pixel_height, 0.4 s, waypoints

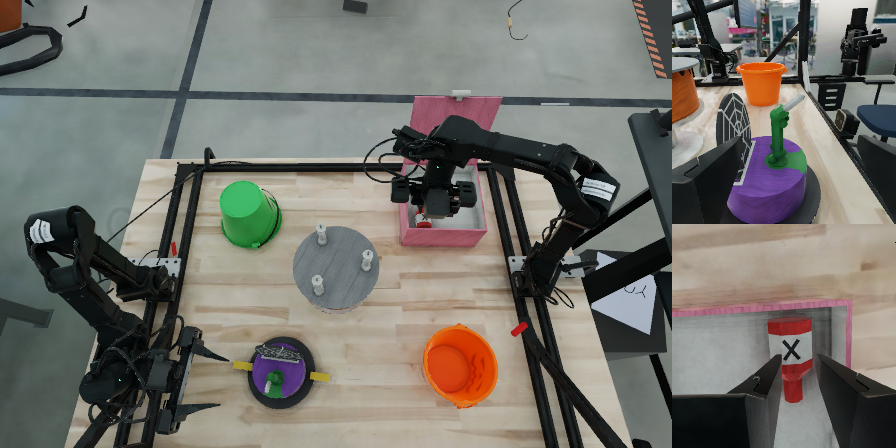R 204 779 415, -1 99 -13, -100 0 9, 21. L -242 761 31, 99 9 -9, -9 0 -100, 74. Camera 919, -2 90 44, 100 2 0

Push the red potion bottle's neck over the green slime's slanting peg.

R427210139499500500503 L219382157500500500501
